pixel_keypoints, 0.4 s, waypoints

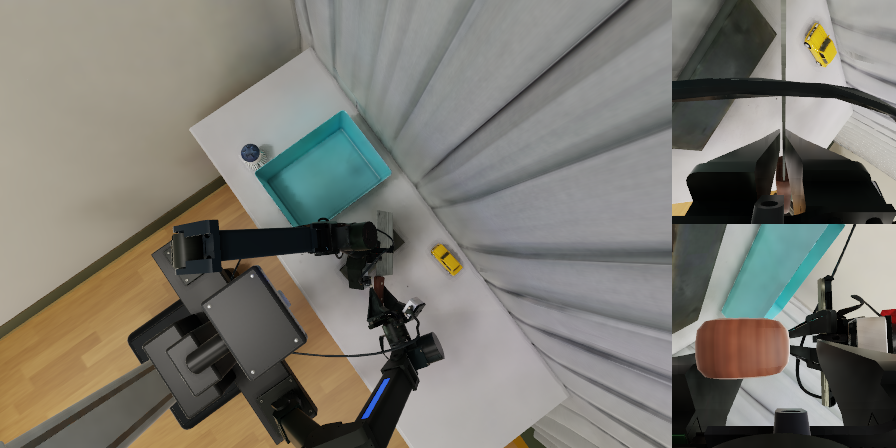R 112 177 822, -36 -87 33, -64 -3 -77, 52. L 119 91 840, 62 34 70, 75 -3 -66, 2. Camera 1003, 0 -9 -100

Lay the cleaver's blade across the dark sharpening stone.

R560665505549597513533601507 L518530498546551499542550493
